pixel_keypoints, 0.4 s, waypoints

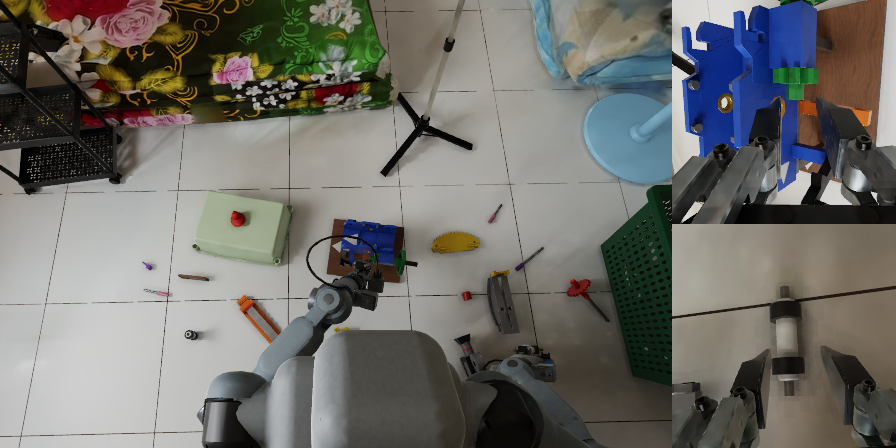R 605 412 1411, 48 5 87, 4 100 -8, 36. L 102 124 1360, 37 -26 89, -10 95 31, 23. Camera 1515, 0 -32 -95

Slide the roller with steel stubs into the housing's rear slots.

R686700525690678523691700523 L521582500533572501534549499
